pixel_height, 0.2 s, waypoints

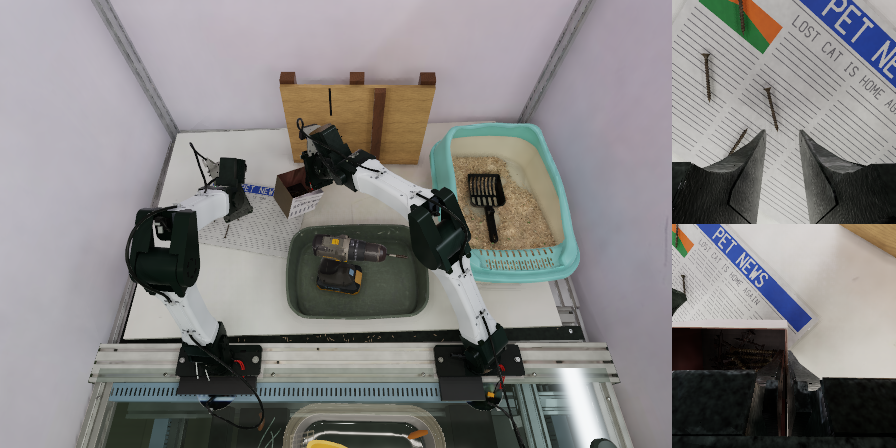R -102 829 635, -56 65 52, 80 25 55, 3. L -314 907 585, -29 80 53, 89 2 46, 29. Camera 949, -3 86 51, 100 3 0

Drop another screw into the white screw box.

R308181120500500500497 L235210043502487500499
